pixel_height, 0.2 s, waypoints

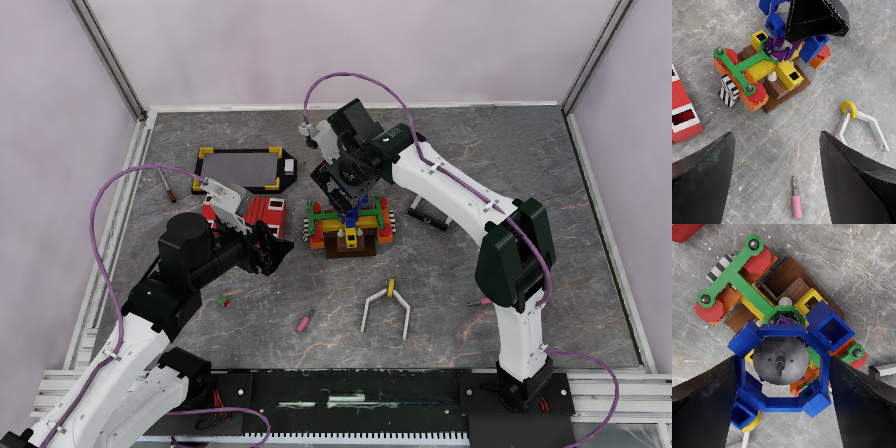R -3 795 533, -41 85 34, 64 0 77, 64. L -134 745 407, 62 32 71, 78 -28 -56, 60. Camera 956, -3 86 50, 100 3 0

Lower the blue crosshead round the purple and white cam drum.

R345196156499500499486 L275238211500500500499
